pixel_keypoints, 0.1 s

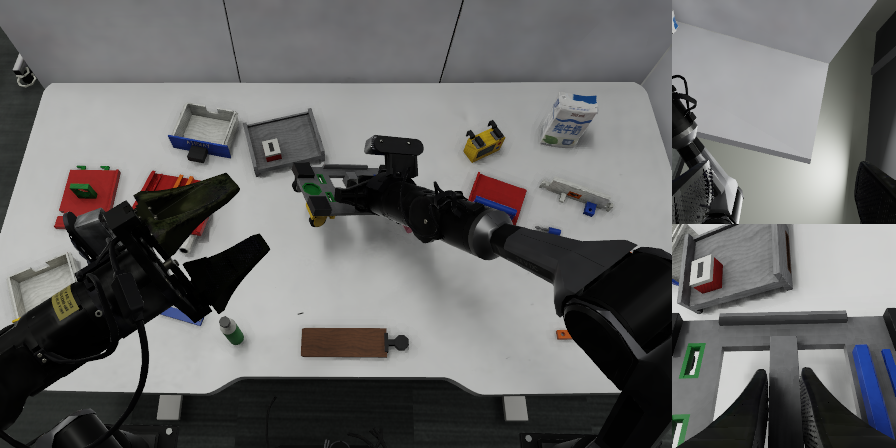R 37 -61 848, -44 -24 87, 90 -3 44, 16. L -83 -3 441, 80 -55 22, -19 -59 -79, 75. Camera 840, 0 -43 -90

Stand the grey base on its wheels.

R561466518517435516527432506 L274619501382439501419540501
